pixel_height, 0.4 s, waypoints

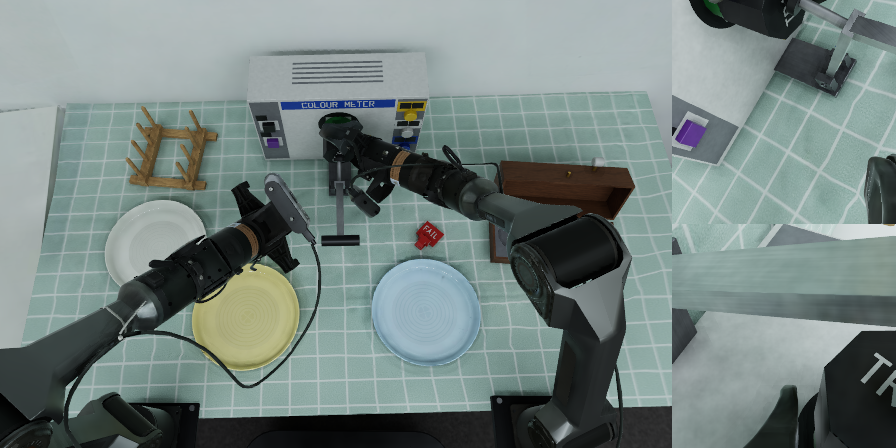R -15 735 455, -76 34 56, -42 -91 -2, 71. L -89 711 314, 38 68 63, 52 40 -75, 0. Camera 858, -2 92 38, 100 2 0

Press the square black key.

R337143122500500500501 L273171137508464454500
